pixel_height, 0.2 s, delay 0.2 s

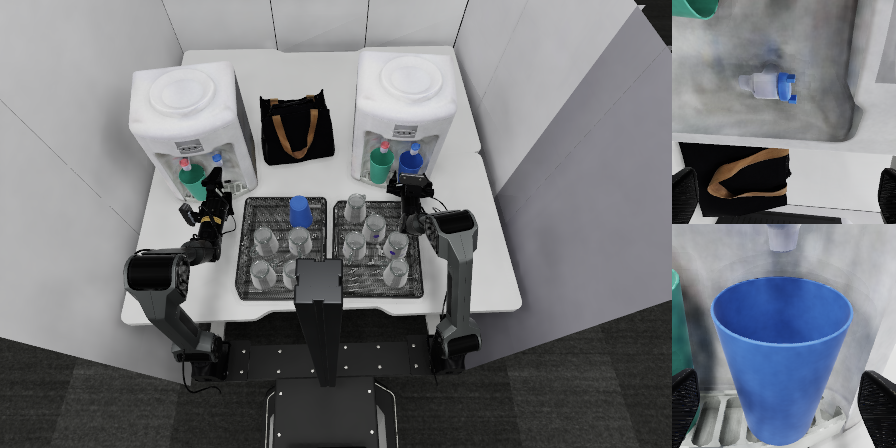R 247 989 704, 10 26 96, 99 1 -11, 84. L -313 876 594, 2 11 99, 0 -99 11, 99. Camera 1091, 1 88 47, 100 -1 0

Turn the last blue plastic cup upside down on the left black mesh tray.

R409168090500500500499 L222184215500500500501
